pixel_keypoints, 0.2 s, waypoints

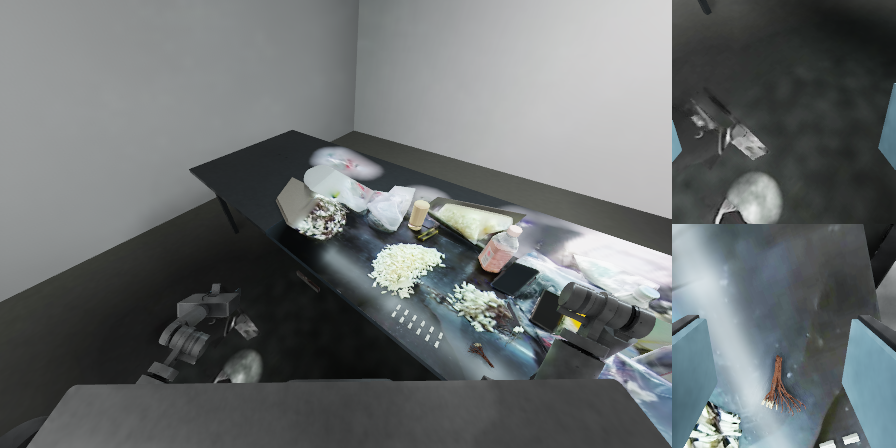R 512 381 534, 6 78 62, -88 33 -33, 51. L -407 256 802, -4 -3 100, 100 0 4, 82. Base. Camera 800, -1 -73 -68

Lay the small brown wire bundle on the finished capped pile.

R736702500713719498698741502 L373622500405602500377603500 B509500510
